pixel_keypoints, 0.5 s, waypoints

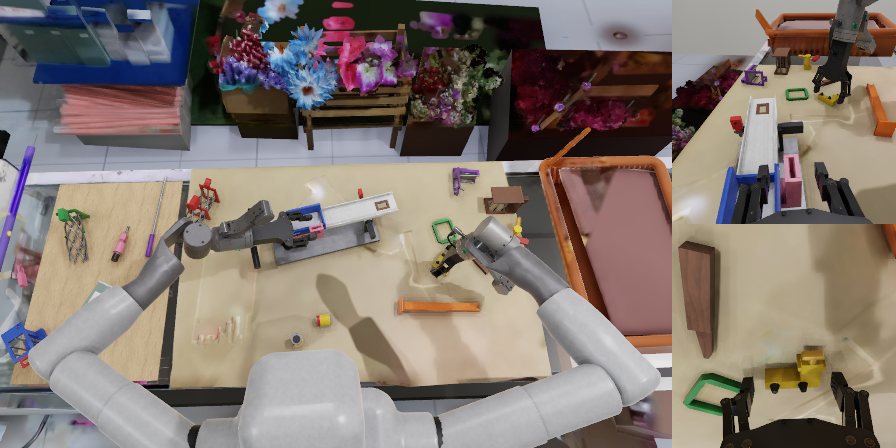R 276 94 1160, -21 26 94, -59 73 -33, 72. L -63 9 1059, 93 -12 34, 25 89 -39, 44. Camera 1125, -1 -40 -92

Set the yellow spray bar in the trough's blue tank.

R627540504615533505594576503 L424515500477526499470486501
